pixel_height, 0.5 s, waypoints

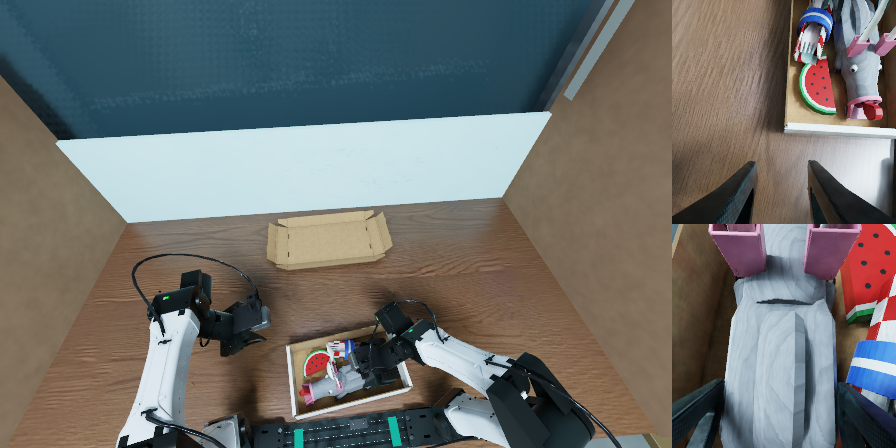R 54 826 180, -61 76 -20, -30 1 95, 62. L -200 685 234, 56 82 14, 26 -2 -97, 30. Camera 872, -2 76 65, 100 2 0

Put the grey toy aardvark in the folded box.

R364376034497499501459 L260333188500500501499
